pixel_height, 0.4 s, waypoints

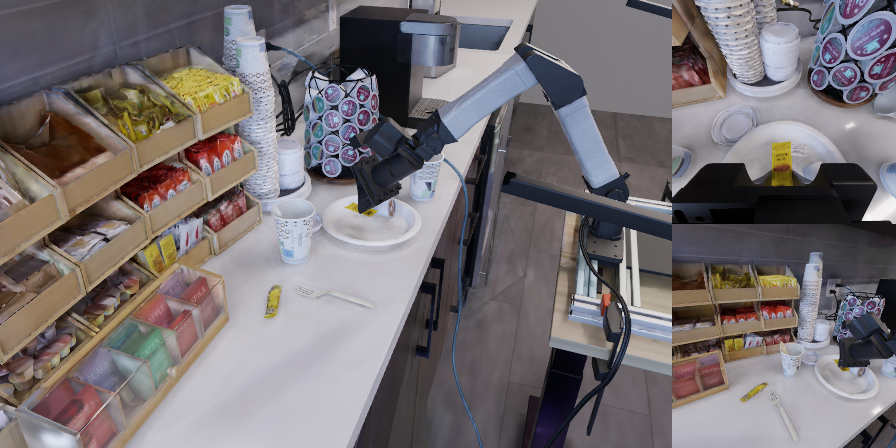R 68 636 1163, -55 65 52, 70 2 72, 29. Camera 681, 0 50 86, 100 0 0

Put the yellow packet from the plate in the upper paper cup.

R368167132501495507498
